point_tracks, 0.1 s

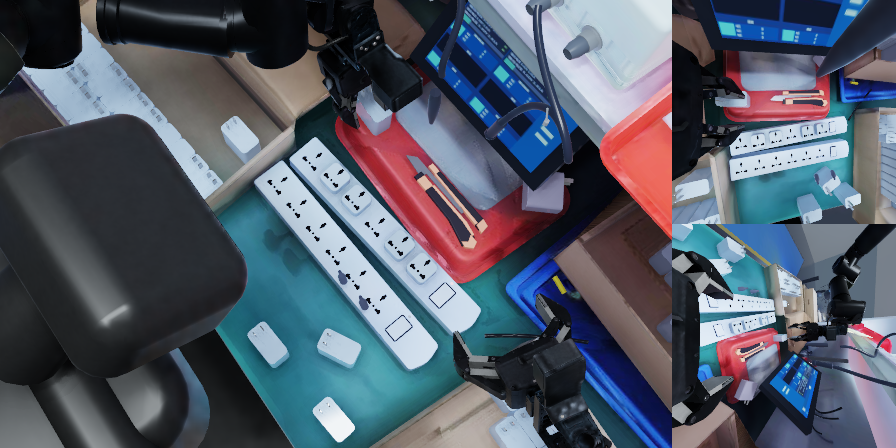R 193 106 1042, -38 -71 59, 91 -39 11, 107. L 42 -160 1157, 18 50 85, -83 54 -15, 42. Camera 1200, 0 -27 -96
0: (541.4, 389.4, 0.971)
1: (445.5, 329.9, 1.035)
2: (536.3, 289.2, 1.049)
10: (352.2, 49.2, 1.056)
11: (347.6, 119.8, 1.152)
12: (384.3, 96.6, 1.162)

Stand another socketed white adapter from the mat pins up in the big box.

0: (541.3, 389.5, 0.971)
1: (445.5, 329.8, 1.035)
2: (536.4, 289.3, 1.049)
10: (349.0, 49.8, 1.053)
11: (344.3, 120.8, 1.150)
12: (382.0, 97.0, 1.159)
